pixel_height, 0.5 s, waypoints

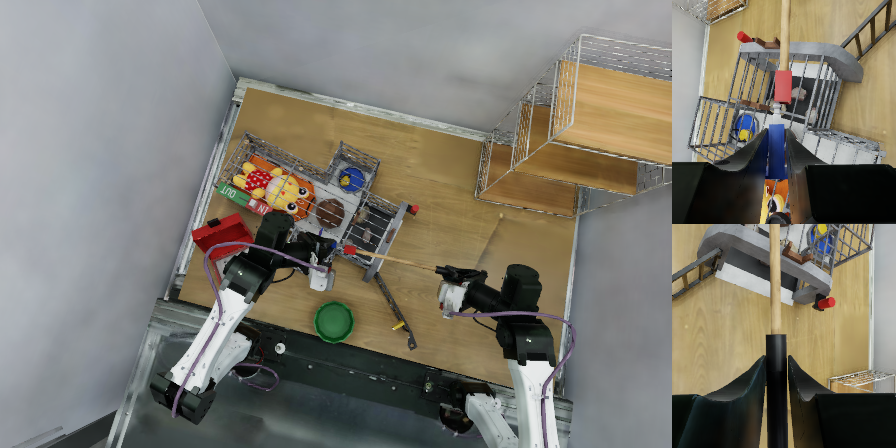R 268 895 59, -66 58 48, 20 -48 86, 18. L -9 887 123, 88 47 11, -16 50 -85, 14. Camera 1117, 0 98 19, 100 0 0

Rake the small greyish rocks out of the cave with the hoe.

R446273224501498501482 L328249229498504497486
